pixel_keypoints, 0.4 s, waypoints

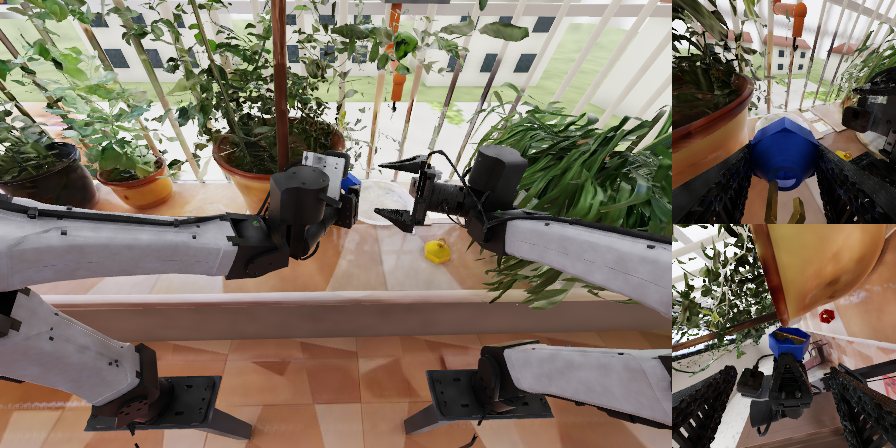R 93 -69 487, -94 -19 27, -5 88 47, 93. L 18 -74 500, 41 -52 75, 91 24 -34, 56. Camera 568, 1 -70 -72

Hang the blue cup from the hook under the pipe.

R567461561511411559508480543 L481490500516449514501444486
